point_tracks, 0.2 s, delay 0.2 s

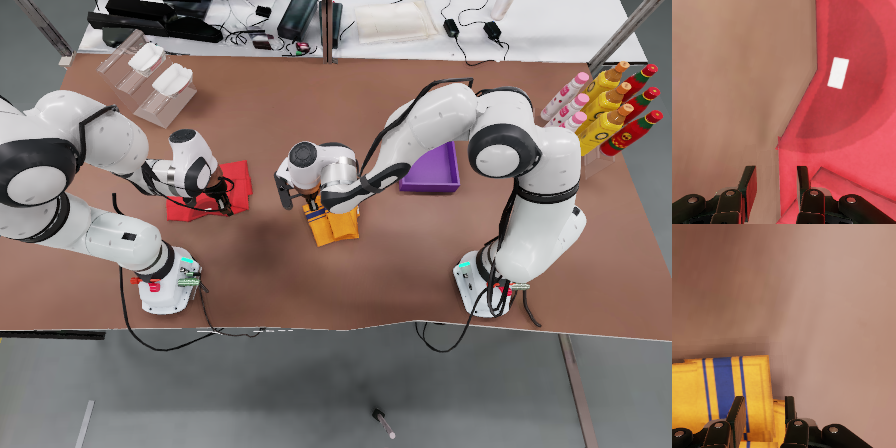R -90 -86 1114, -6 24 97, -31 -93 21, 32. L -384 -55 1136, 5 51 86, -35 -80 49, 30. Camera 1088, 1 -36 -93
0: (309.5, 187.3, 0.997)
1: (312.5, 206.2, 1.108)
2: (308.1, 192.7, 1.119)
10: (216.4, 188.4, 1.033)
11: (227.6, 203.4, 1.148)
12: (230.1, 214.1, 1.124)

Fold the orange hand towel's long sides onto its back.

0: (308.7, 190.1, 1.013)
1: (312.0, 208.2, 1.124)
2: (307.0, 195.1, 1.134)
10: (217.6, 188.4, 1.039)
11: (228.8, 203.7, 1.154)
12: (231.2, 214.2, 1.129)
